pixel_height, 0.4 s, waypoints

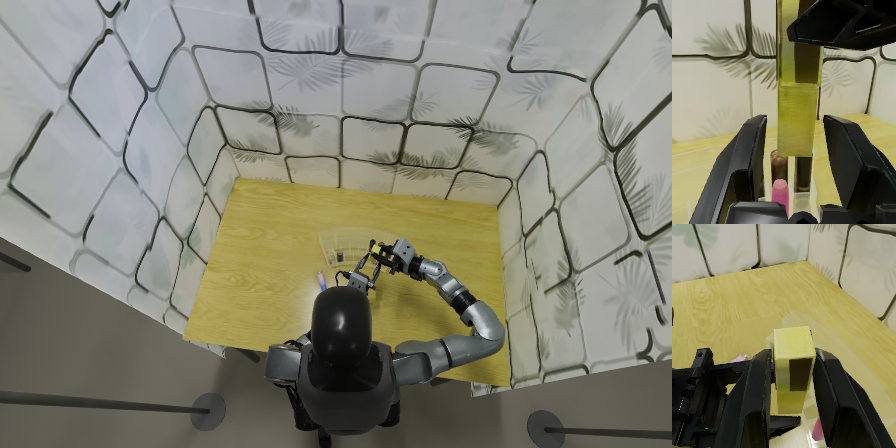R 102 967 421, -83 28 48, 51 2 86, 22. L 96 1017 419, 51 -19 84, 86 1 -51, 34. Camera 1177, -1 88 47, 100 2 0

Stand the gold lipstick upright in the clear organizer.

R382250222499500497494 L360275148495499503501
